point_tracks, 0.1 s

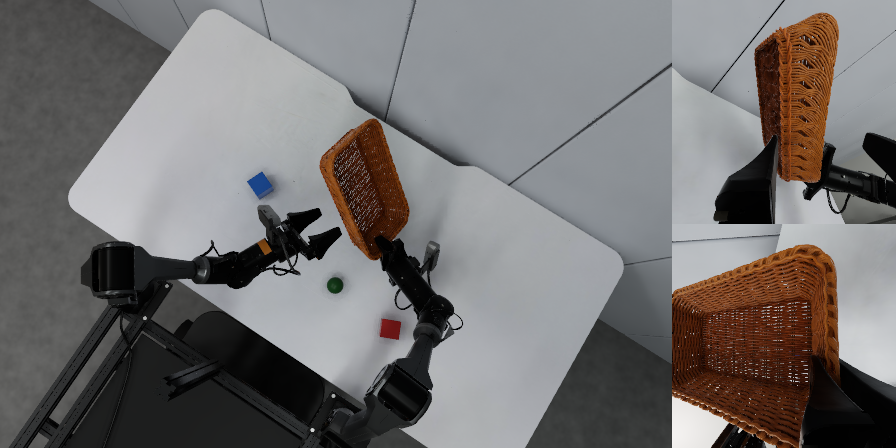R 107 45 1297, -48 -66 58, 3 65 76, 11. L -25 -2 1183, 85 -48 20, 42 40 -81, 99. Camera 1432, 0 -16 -99
0: (408.3, 278.5, 1.228)
1: (380.7, 238.7, 1.285)
2: (380.2, 246.7, 1.309)
10: (277.1, 249.8, 1.158)
11: (336.3, 234.4, 1.134)
12: (314.3, 212.6, 1.231)

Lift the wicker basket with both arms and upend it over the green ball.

0: (407.4, 280.0, 1.226)
1: (379.1, 241.6, 1.286)
2: (378.9, 246.7, 1.301)
10: (278.4, 250.2, 1.161)
11: (337.6, 234.8, 1.138)
12: (314.9, 212.7, 1.234)
